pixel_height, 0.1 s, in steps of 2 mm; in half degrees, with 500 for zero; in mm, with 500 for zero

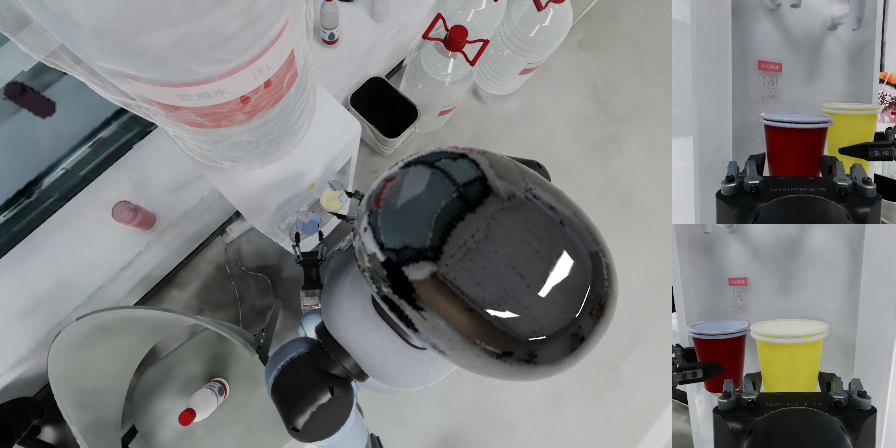R -8 1002 244, -95 14 26, 26 0 96, 61. L -83 1001 173, -8 0 100, 100 0 8, 58. Camera 1467, 0 98 18, 100 0 0

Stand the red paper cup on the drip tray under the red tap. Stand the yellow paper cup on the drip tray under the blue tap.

R333203231500501501515 L308225231500500500511
